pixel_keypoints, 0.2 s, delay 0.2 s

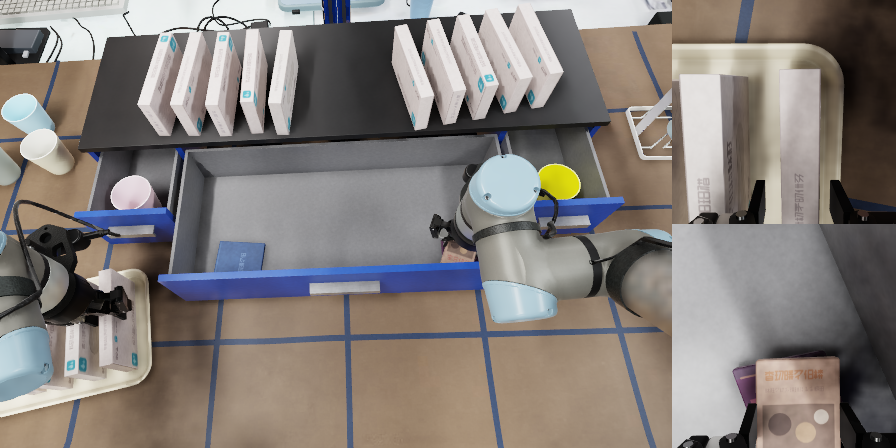R 236 41 811, 11 28 95, 93 31 -20, 56. L -394 160 749, 5 41 91, 97 -23 5, 44. Camera 808, -5 -41 -91

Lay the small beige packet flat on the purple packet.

R638507502601522503649544500 L233611502284635501267641503
